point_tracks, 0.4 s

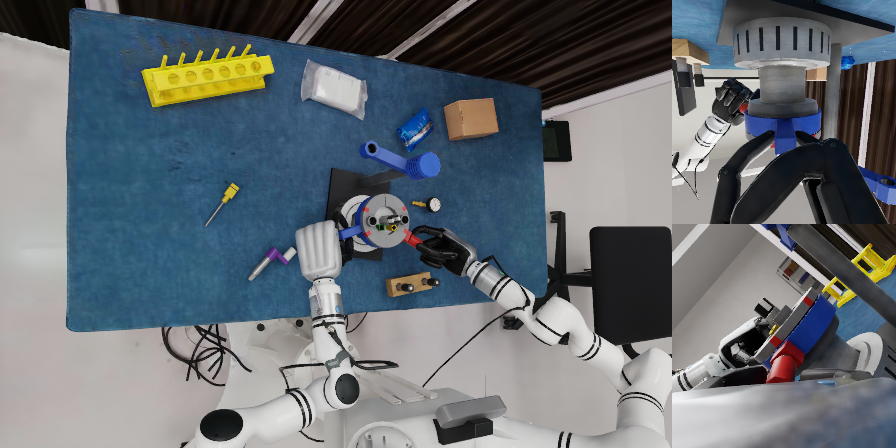R 172 37 1013, -81 -33 -49, -23 -58 78, 26, tips -11 97 118, -28 119 145, -26 72 85, -38 80 64, -56 81 57. L 24 18 946, 74 -29 60, -30 -95 -9, 17, tips 21 98 107, 47 119 135, 41 79 83, 54 82 67, 68 86 54. Camera 967, 42 -6 -91
0: (454.3, 257.8, 1.072)
1: (419.9, 248.0, 0.996)
2: (412.0, 235.1, 1.031)
3: (-0.011, 0.097, 0.118)
4: (-0.028, 0.119, 0.145)
5: (-0.026, 0.072, 0.085)
6: (-0.038, 0.080, 0.064)
7: (-0.056, 0.081, 0.057)
10: (300.9, 252.8, 0.874)
11: (345.1, 224.3, 0.944)
12: (350.7, 241.7, 0.948)
13: (0.021, 0.098, 0.107)
14: (0.047, 0.119, 0.135)
15: (0.041, 0.079, 0.083)
16: (0.054, 0.082, 0.067)
17: (0.068, 0.086, 0.054)

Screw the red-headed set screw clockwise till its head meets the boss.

0: (455.9, 257.6, 1.067)
1: (416.2, 252.2, 1.000)
2: (414.7, 231.5, 1.028)
3: (-0.010, 0.098, 0.117)
10: (300.9, 252.7, 0.874)
11: (346.4, 228.3, 0.945)
12: (349.4, 237.7, 0.947)
13: (0.022, 0.098, 0.108)
